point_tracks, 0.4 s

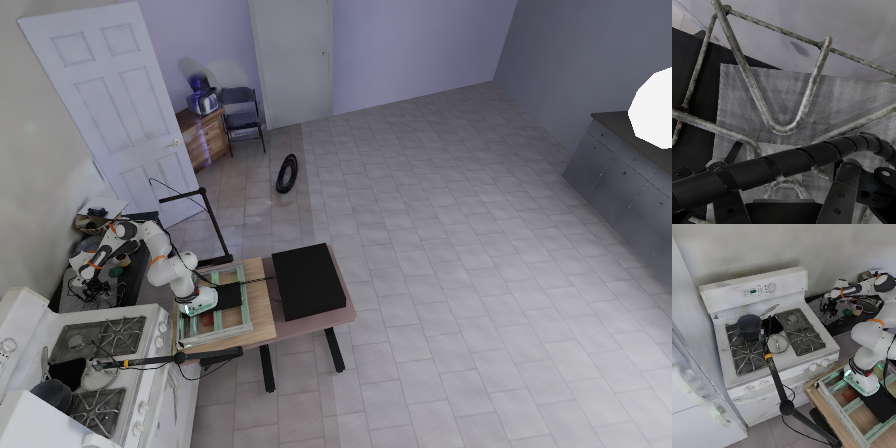R -1481 467 2238, 11 84 53, -87 34 -36, 70. Camera 1767, 0 -71 -70
0: (93.4, 283.4, 2.175)
1: (110.2, 294.7, 2.254)
2: (94.5, 300.6, 2.222)

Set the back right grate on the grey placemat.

0: (93.5, 283.7, 2.174)
1: (111.6, 294.4, 2.256)
2: (93.6, 301.4, 2.219)
